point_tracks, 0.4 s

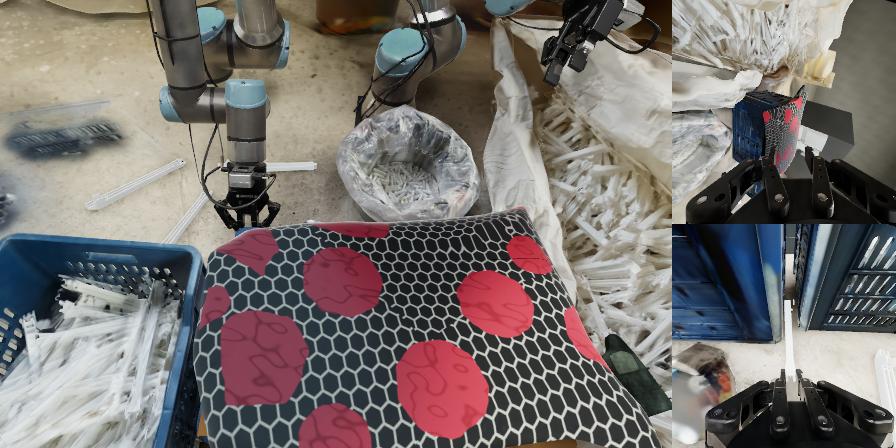R -184 37 917, -5 94 33, -100 -4 -4, 18. L 354 -238 678, -40 90 -18, 22 -10 -97, 49. Camera 842, 6 -54 -84
0: (247.6, 186.3, 0.876)
1: (257.6, 242.0, 0.918)
2: (239.2, 241.3, 0.916)
10: (586.4, 8.9, 0.700)
11: (580.6, 61.0, 0.645)
12: (548.3, 80.5, 0.712)

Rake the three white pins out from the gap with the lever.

0: (251.7, 170.1, 0.913)
1: (256.4, 224.1, 0.954)
2: (247.3, 223.6, 0.953)
10: (586.5, 8.8, 0.700)
11: (580.7, 61.0, 0.645)
12: (548.5, 80.4, 0.711)
